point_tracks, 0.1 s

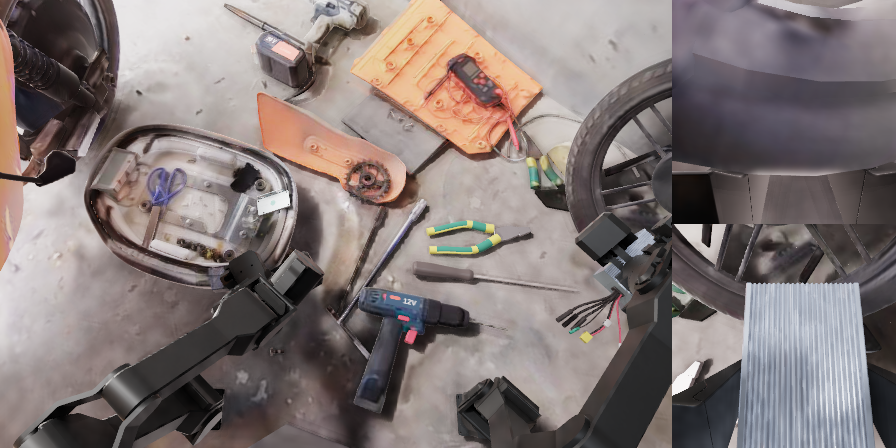R 445 65 687, 41 -5 91, 66 71 -26, 60. L -123 109 849, -12 -15 98, 86 -51 2, 29. Camera 853, -1 -34 -94
0: (651.9, 280.8, 0.578)
1: (613.2, 248.0, 0.697)
2: (657.5, 287.3, 0.676)
10: (267.4, 303.7, 0.732)
11: (280.9, 276.2, 0.850)
12: (257.9, 289.9, 0.849)

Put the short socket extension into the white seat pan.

0: (652.1, 280.8, 0.577)
1: (624.4, 257.9, 0.692)
2: (646.2, 277.2, 0.681)
10: (268.3, 301.8, 0.733)
11: (281.3, 274.6, 0.851)
12: (258.7, 288.1, 0.850)
